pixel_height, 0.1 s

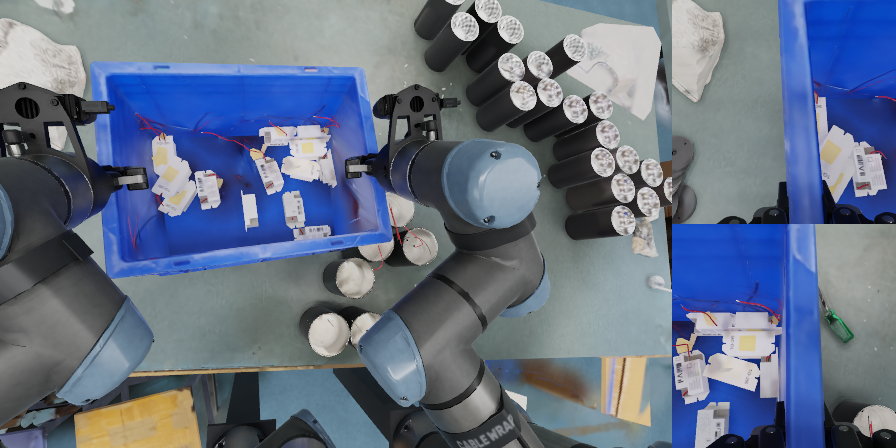R 185 539 188, -6 93 36, 99 0 16, 24. L -202 538 138, -4 93 36, 99 -1 13, 23. Camera 935, 23 96 14, 97 -23 0

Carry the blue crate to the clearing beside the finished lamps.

R432168425501499501476 L181185429501499501477
